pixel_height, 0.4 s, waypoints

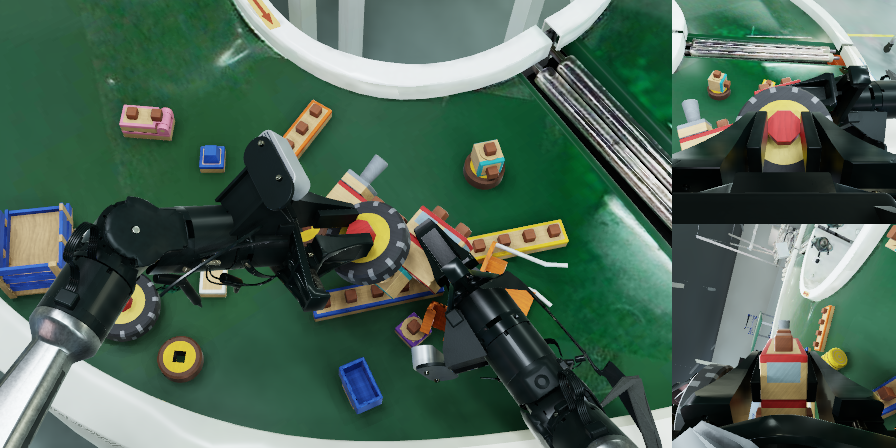R 98 855 398, -50 10 86, 34 94 8, 31. L 21 775 365, 85 46 27, 39 -19 -90, 24. Camera 1019, 0 90 43, 100 0 0

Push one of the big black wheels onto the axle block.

R431232164501500499469 L363237224494477503476
